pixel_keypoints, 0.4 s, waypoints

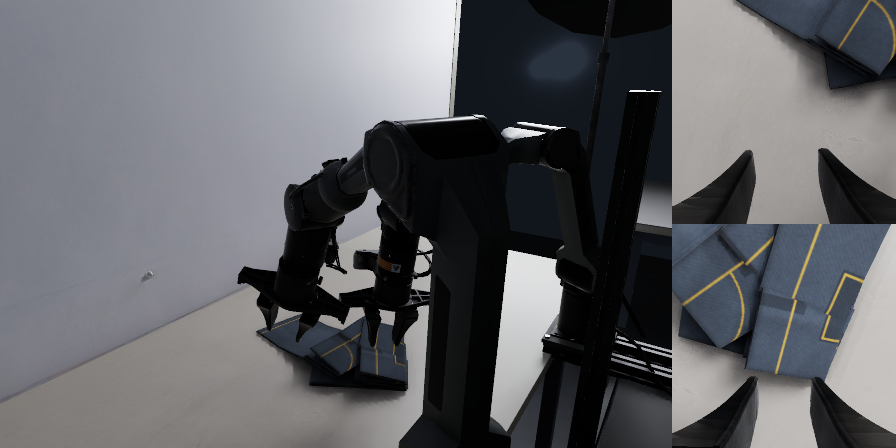R 79 184 815, -10 91 41, 98 2 19, 33. L -74 153 750, -20 77 61, 93 34 -12, 40. Camera 513, 0 -95 -30

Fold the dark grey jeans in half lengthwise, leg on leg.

R536567537514664525543668513 L463567500470663500432640500
